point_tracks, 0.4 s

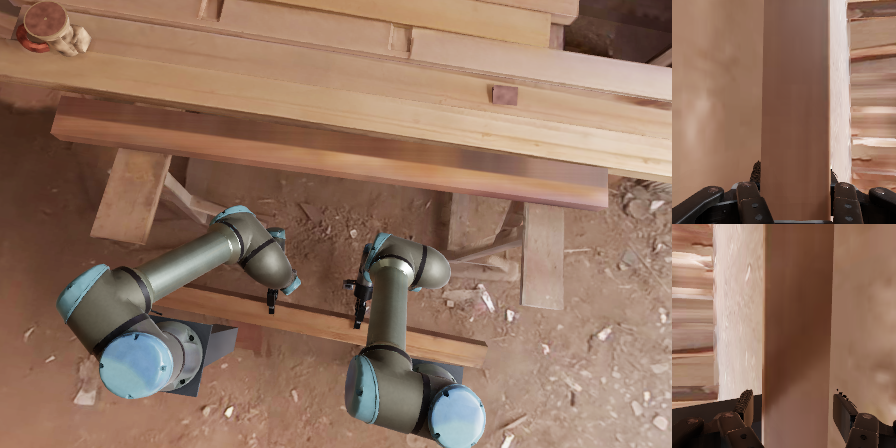R 81 388 1778, -20 95 25, 1 -26 97, 66. L -248 331 1768, -6 97 25, -1 25 -97, 47. Camera 1863, 8 -19 -98
0: (363.2, 295.1, 1.748)
1: (356.9, 328.0, 1.736)
2: (356.3, 317.8, 1.820)
10: (273.4, 280.0, 1.738)
11: (271.3, 312.4, 1.736)
12: (273.8, 305.1, 1.800)

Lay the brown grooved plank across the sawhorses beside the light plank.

0: (363.0, 296.2, 1.749)
1: (356.6, 329.1, 1.738)
2: (356.0, 318.8, 1.821)
10: (273.5, 280.0, 1.738)
11: (272.0, 310.2, 1.755)
12: (273.1, 307.3, 1.781)
